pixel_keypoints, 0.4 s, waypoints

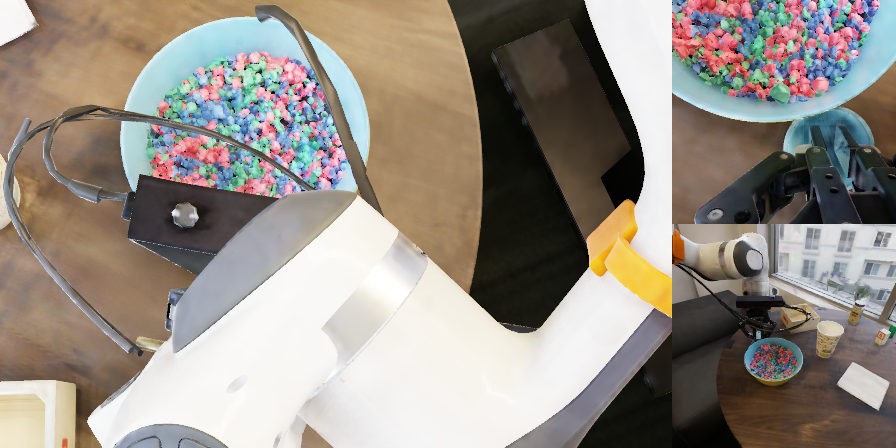R -41 52 793, 7 -18 98, 98 17 -4, 16. Camera 816, 0 -19 -98

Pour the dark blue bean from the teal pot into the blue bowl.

R406734446394634454471654453
